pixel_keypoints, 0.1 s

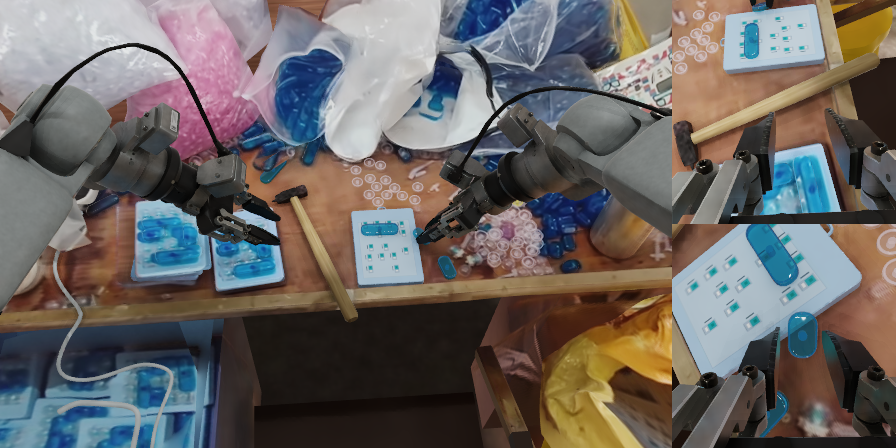R 135 14 983, -56 41 72, 46 -56 69, 30. L -85 8 886, 68 37 64, 5 84 -54, 32. Camera 837, 0 -57 -82

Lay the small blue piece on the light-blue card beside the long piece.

R646463503584522511592506495 L367456500438535499438482501
